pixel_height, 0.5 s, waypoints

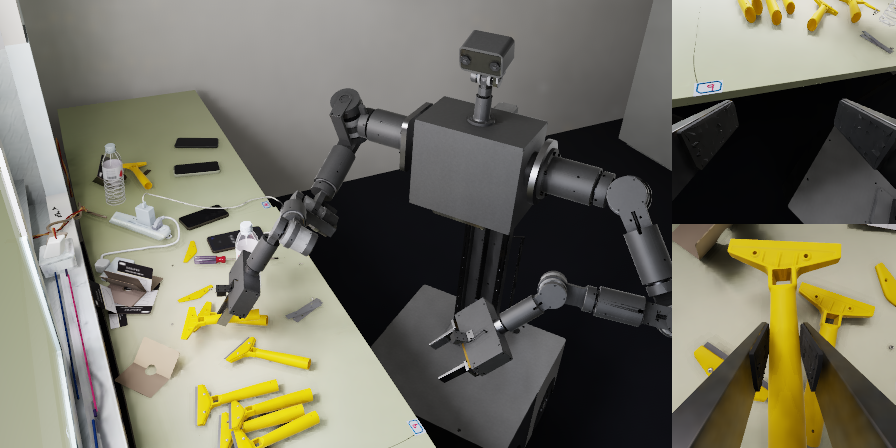R -284 1190 1327, -50 86 -6, -12 0 99, 24. L 244 1181 1165, -75 66 0, -12 -14 98, 86. Base. Camera 1258, 0 56 83, 100 0 0

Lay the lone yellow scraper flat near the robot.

R232314070499499499489 L441361077500500500499
